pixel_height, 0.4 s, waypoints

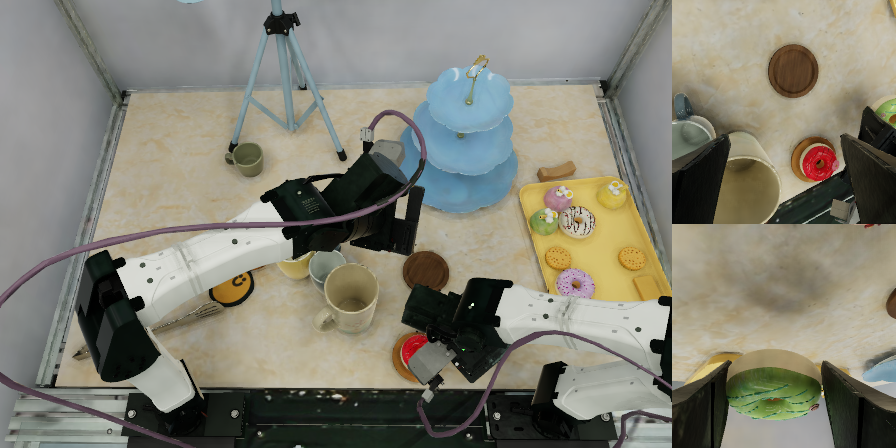R 221 907 311, 17 95 25, -63 -9 78, 64. L 53 762 415, 43 74 51, 89 -25 -38, 82. Camera 979, -3 87 49, 100 4 0

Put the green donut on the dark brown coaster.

R466335084505477490497 L418251187486495515499
